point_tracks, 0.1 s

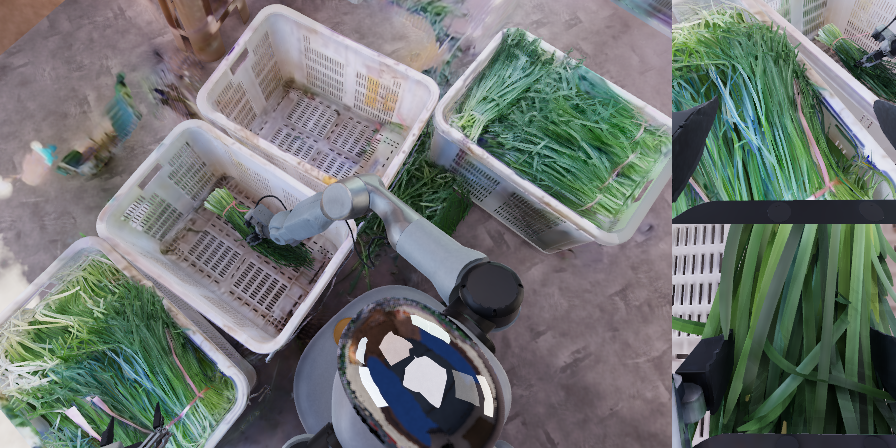R -298 18 1433, -50 2 86, 56 -76 34, 74. L -421 392 832, -26 -56 78, 95 -30 11, 92. Camera 1486, 0 -27 -96
0: (265.2, 228.4, 1.329)
1: (245.4, 239.0, 1.416)
2: (261.8, 219.1, 1.449)
10: (126.9, 470.2, 0.738)
11: (162.1, 401.1, 0.838)
12: (108.6, 419.7, 0.826)

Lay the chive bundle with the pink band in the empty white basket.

0: (265.4, 227.3, 1.332)
1: (249.1, 233.4, 1.426)
2: (258.5, 221.9, 1.444)
